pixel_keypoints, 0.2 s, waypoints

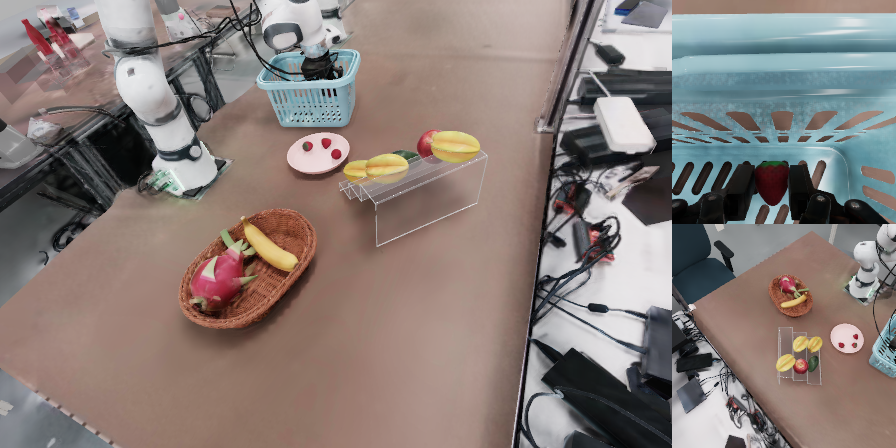R -25 -476 1320, 21 41 89, 96 7 -26, 28. Camera 706, -15 -67 -73

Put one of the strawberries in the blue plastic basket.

R486269508491307505496307510
